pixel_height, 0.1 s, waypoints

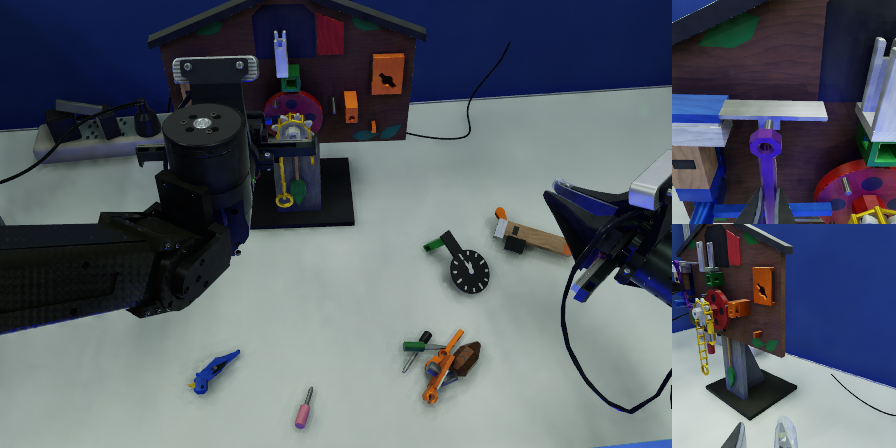R 224 430 435, -70 -8 71, 71 0 70, 14. L -109 394 526, -5 12 99, 100 0 5, 6. Camera 618, 0 73 68, 100 0 0

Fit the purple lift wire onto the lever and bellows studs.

R560197187500501500499 L233110224491500500494
